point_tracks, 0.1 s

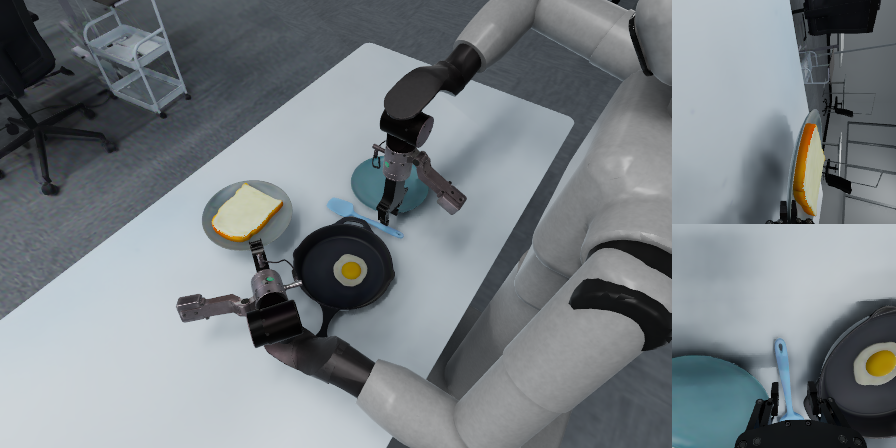R 123 -22 904, 0 62 78, -61 62 -49, 32. L -172 48 854, -30 -44 85, -14 -86 -49, 3. Camera 788, 0 -60 -80
0: (396.2, 177.1, 0.810)
1: (396.1, 207.6, 0.917)
2: (383.7, 221.6, 0.891)
10: (265.0, 276.9, 0.753)
11: (255.3, 242.0, 0.849)
12: (257.9, 250.8, 0.860)

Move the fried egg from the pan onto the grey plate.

0: (389.9, 175.3, 0.799)
1: (396.5, 209.9, 0.901)
2: (372.6, 224.4, 0.870)
10: (264.9, 276.9, 0.753)
11: (255.5, 242.6, 0.849)
12: (257.7, 250.3, 0.859)
